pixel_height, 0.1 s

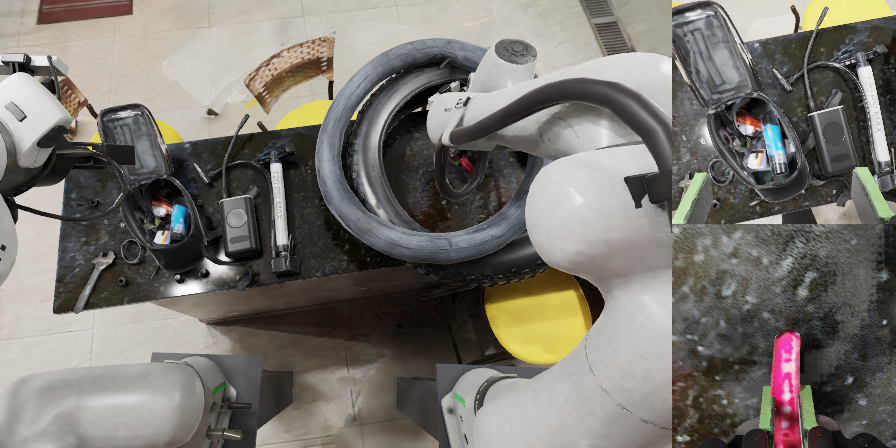R 287 869 476, 0 100 -2, 79 1 62, 19. L -355 528 292, 3 89 46, 100 -2 -1, 91. Camera 907, -1 94 33, 100 1 0

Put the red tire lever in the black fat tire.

R459153023502501500481
